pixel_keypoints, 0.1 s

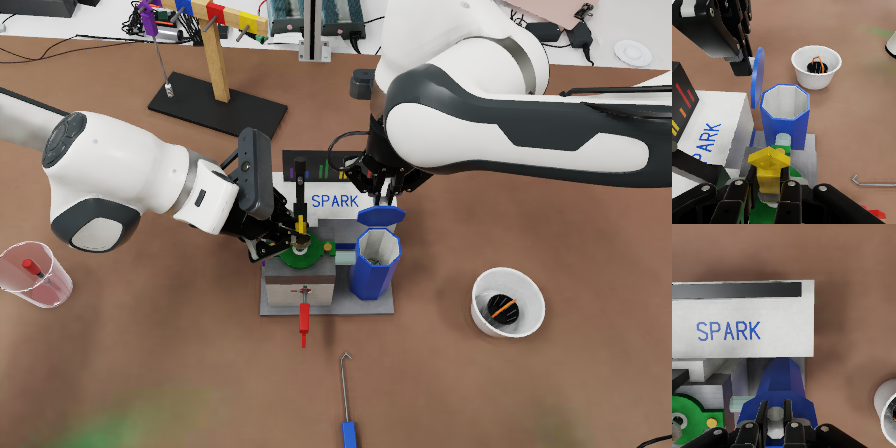R 72 -38 743, -6 57 82, 100 -2 8, 17. L -55 12 724, 72 27 64, 10 87 -48, 21. Camera 848, 7 -49 -87

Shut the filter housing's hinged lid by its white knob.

R564457461544507485557507483 L396478500465521507463504493
